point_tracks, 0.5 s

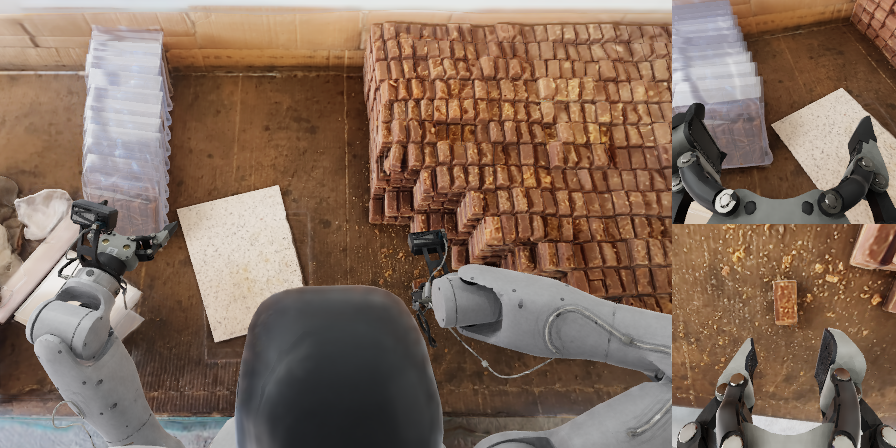R 192 138 1044, -6 8 100, 99 -13 7, 57. L -357 -20 965, 25 -76 60, 97 24 -9, 121. Camera 1112, 1 -39 -92
0: (447.8, 296.1, 0.924)
1: (413.0, 295.4, 1.041)
2: (450.2, 290.0, 1.046)
10: (110.5, 265.4, 0.892)
11: (178.9, 222.3, 0.958)
12: (108.4, 204.2, 0.971)

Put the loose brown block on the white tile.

0: (445.3, 300.1, 0.940)
1: (411.6, 300.0, 1.056)
2: (447.8, 294.6, 1.061)
